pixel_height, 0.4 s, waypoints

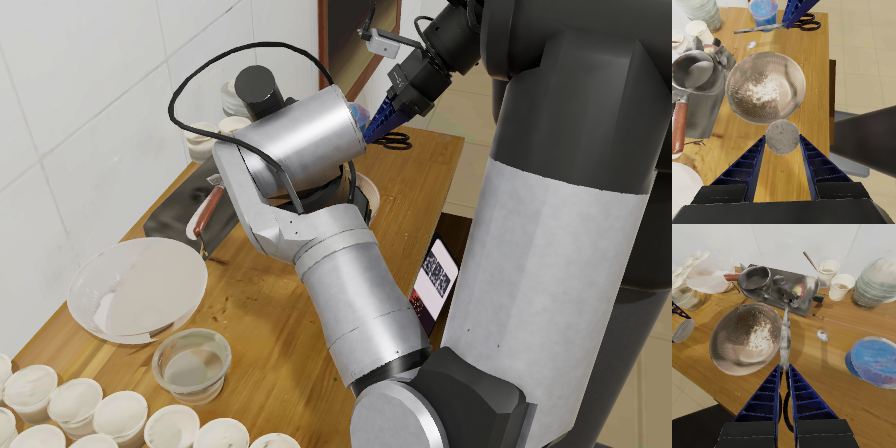R 51 534 835, -70 69 -18, -11 14 98, 15. L -9 533 617, 13 78 61, 98 0 -21, 51. Camera 636, 0 65 76, 100 0 0

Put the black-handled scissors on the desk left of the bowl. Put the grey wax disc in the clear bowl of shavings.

R364124129490484508485 L324191117518500496459
